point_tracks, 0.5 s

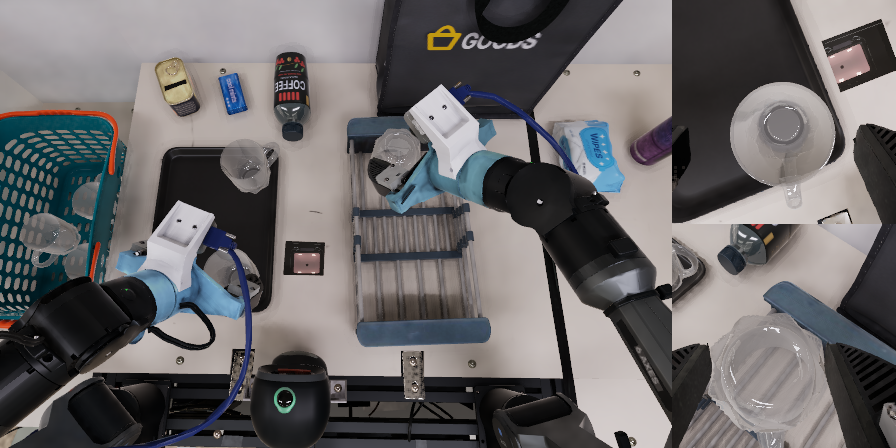R 90 -106 566, -45 -35 82, 76 -63 16, 67. L -172 64 566, 15 -9 98, 92 37 -11, 93. Camera 832, -1 -28 -96
0: (458.1, 169.5, 0.467)
1: (376.2, 168.3, 0.559)
2: (421.1, 132.1, 0.573)
10: (167.6, 289.8, 0.448)
11: (251.2, 283.9, 0.560)
12: (180.9, 253.6, 0.572)

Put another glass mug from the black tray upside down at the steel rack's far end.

0: (440.1, 189.2, 0.539)
1: (379.2, 177.4, 0.634)
2: (400.2, 160.1, 0.641)
10: (187.6, 290.0, 0.499)
11: (261.1, 288.3, 0.610)
12: (198.5, 256.0, 0.624)
